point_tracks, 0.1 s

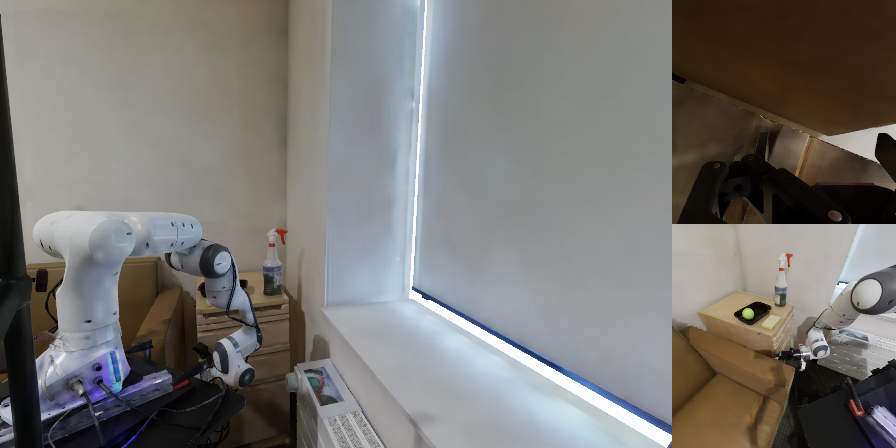R -568 548 1383, -76 4 65, -30 -91 -29, 89. Camera 531, 2 -99 -12
0: (213.8, 363.0, 1.304)
1: (204.3, 366.5, 1.399)
2: (193.2, 345.7, 1.367)

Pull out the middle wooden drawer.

0: (214.0, 362.8, 1.292)
1: (204.3, 365.0, 1.388)
2: (193.3, 344.4, 1.352)
